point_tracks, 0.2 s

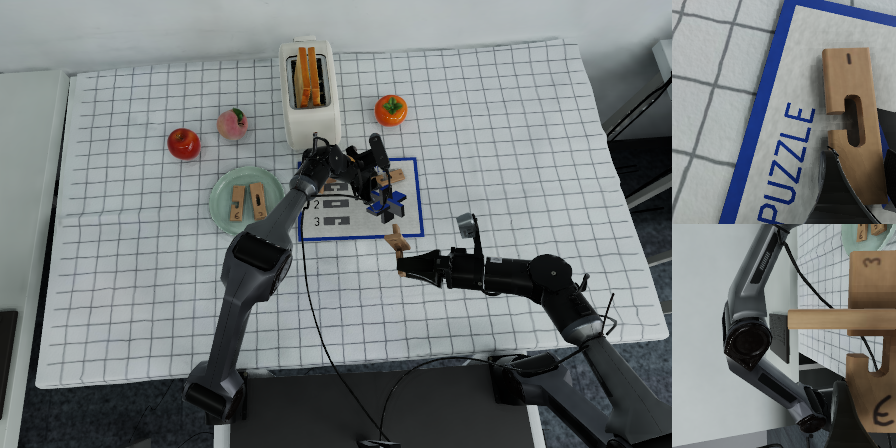R 123 73 739, -93 -5 37, 34 28 90, 28. L 94 -105 1033, 54 11 84, 28 91 -30, 28. Camera 974, -1 -31 -95
0: (479.0, 272.4, 0.696)
1: (403.7, 263.5, 0.718)
2: (409.0, 268.8, 0.761)
10: (349.3, 170.0, 0.933)
11: (377.6, 189.5, 1.026)
12: (371.4, 172.1, 1.040)

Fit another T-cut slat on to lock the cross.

0: (479.0, 272.3, 0.696)
1: (405.4, 265.1, 0.730)
2: (407.5, 267.3, 0.748)
10: (349.3, 161.9, 0.889)
11: (377.3, 177.6, 0.985)
12: (374.6, 170.0, 0.992)
